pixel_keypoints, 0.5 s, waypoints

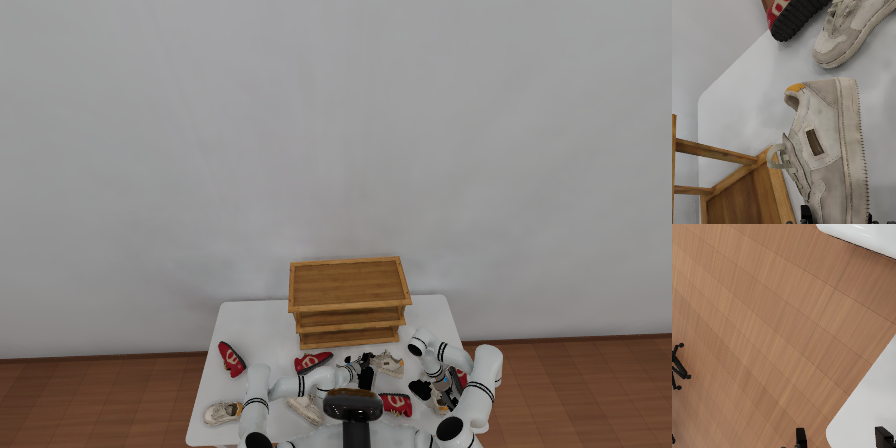R 434 672 1042, 48 85 20, -42 3 91, 61. L 143 566 1202, 54 16 83, -19 98 -7, 39. Camera 1366, -1 -70 -72

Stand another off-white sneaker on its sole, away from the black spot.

R607744500631792495611771504 L522714557537702551539696544
